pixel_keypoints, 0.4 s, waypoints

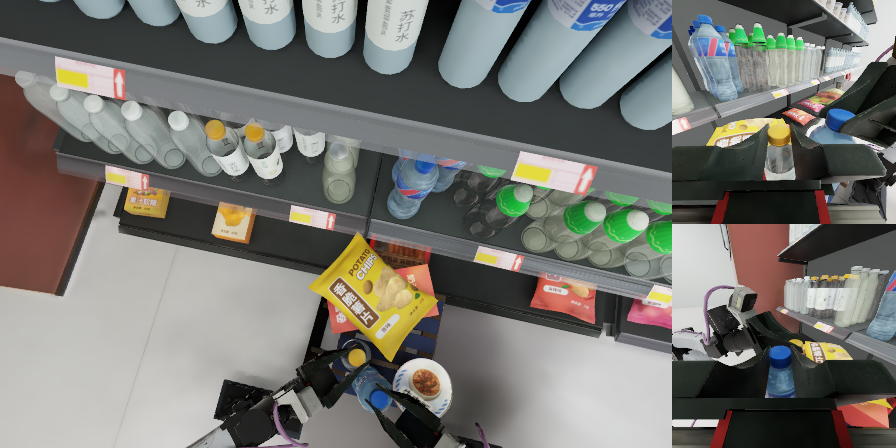R 74 307 807, -72 -65 -24, 63 -76 18, 30. L 43 246 850, 80 -56 -23, 53 83 -20, 33. Camera 1262, 0 -23 -97

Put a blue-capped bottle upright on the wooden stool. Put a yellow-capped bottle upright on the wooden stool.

R587813502529782501553735505 L474742502534723501513670506
